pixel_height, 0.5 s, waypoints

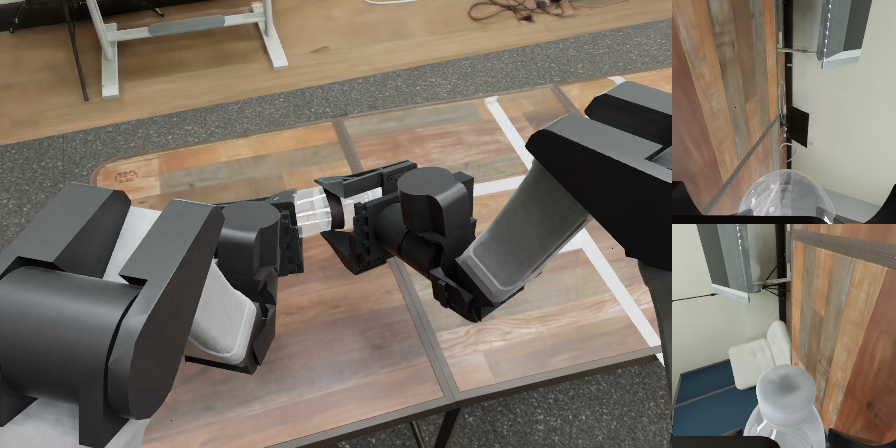R -14 556 508, -50 34 80, 8 93 -35, 74. L -53 558 503, -4 35 94, -8 -94 34, 50. Camera 716, 0 76 66, 100 0 0

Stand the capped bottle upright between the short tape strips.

R324205157499500501499 L295213158500500500482
